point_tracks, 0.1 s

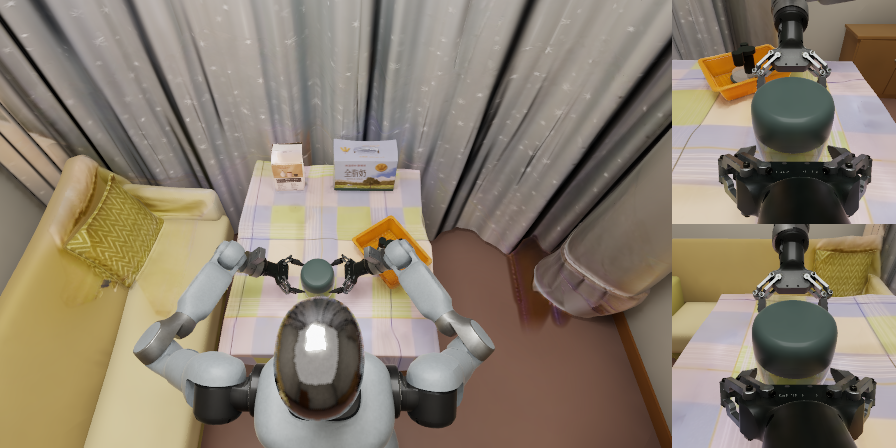R -27 201 1469, -81 33 49, -2 -84 54, 102. L -110 200 1470, 81 30 50, 2 84 -54, 102. Camera 1425, -1 -54 -84
0: (356.0, 270.0, 1.411)
1: (328.8, 294.8, 1.436)
2: (328.5, 264.2, 1.502)
10: (276.6, 270.8, 1.410)
11: (305.4, 294.6, 1.437)
12: (306.1, 264.0, 1.503)

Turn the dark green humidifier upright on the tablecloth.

0: (355.4, 269.9, 1.411)
1: (328.3, 292.8, 1.441)
2: (328.1, 266.0, 1.499)
10: (278.0, 271.1, 1.408)
11: (306.7, 292.8, 1.440)
12: (307.3, 266.2, 1.498)
